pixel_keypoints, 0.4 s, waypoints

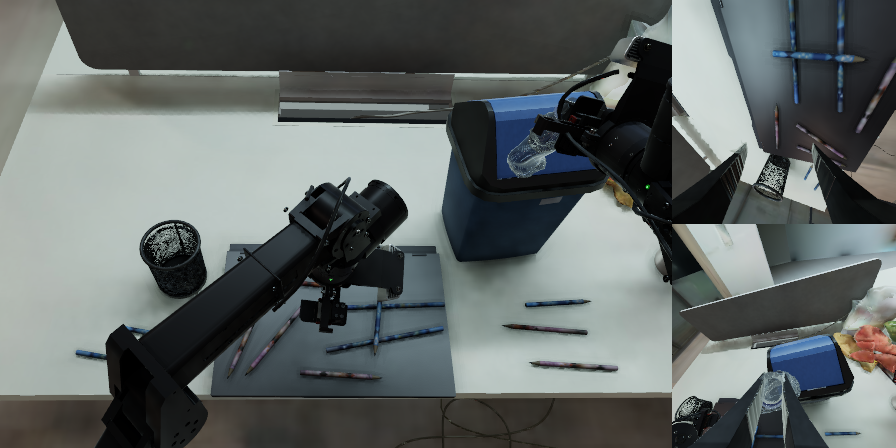R 268 -127 653, -15 -54 83, 95 15 28, 19. L -20 77 837, -13 29 95, -9 95 -30, 75. Camera 856, 3 -57 -82

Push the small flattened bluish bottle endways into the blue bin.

R811395507760304500773314493 L497553504480627506486525503
